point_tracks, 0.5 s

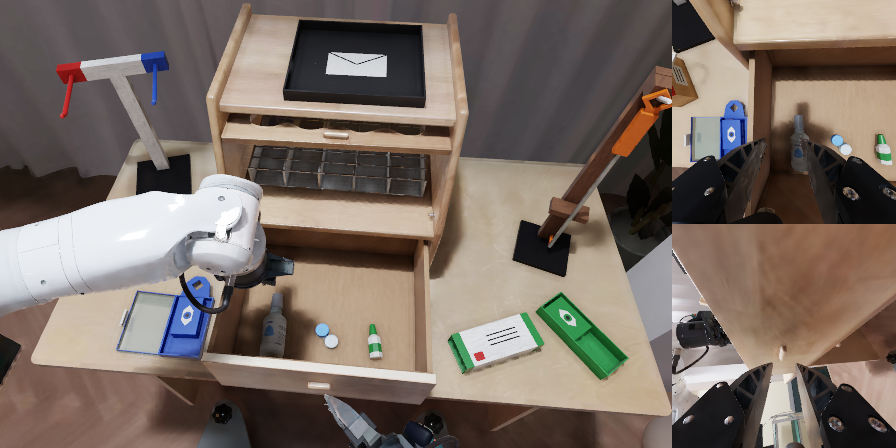R -9 288 683, -64 -52 56, 11 66 74, 27. L -144 97 725, -5 38 93, 100 9 2, 43. Camera 821, 0 -56 -83
0: (383.4, 466.8, 0.616)
1: (328.6, 398.5, 0.666)
2: (332.3, 408.8, 0.701)
10: (240.3, 259.9, 0.614)
11: (269.9, 282.7, 0.725)
12: (233.0, 279.3, 0.724)

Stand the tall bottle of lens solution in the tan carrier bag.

0: (384.1, 466.5, 0.616)
1: (329.4, 398.1, 0.666)
2: (333.0, 408.5, 0.702)
10: (265.4, 265.0, 0.662)
11: (282.7, 287.9, 0.774)
12: (248.0, 284.3, 0.767)
